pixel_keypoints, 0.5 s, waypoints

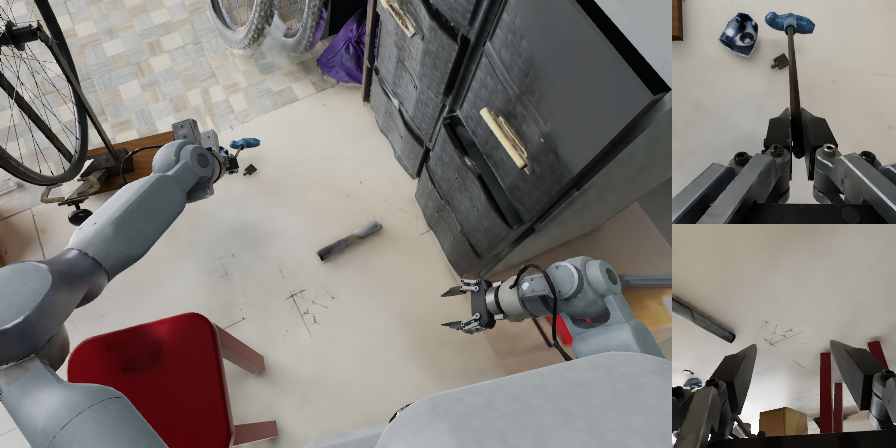R 227 178 956, -54 27 79, -8 93 -37, 59. L -248 -130 1082, 4 -12 99, 96 -27 -7, 8. Camera 1194, 0 -38 -93

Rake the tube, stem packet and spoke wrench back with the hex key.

R655616500608598501609659499 L354402508375401507367404506
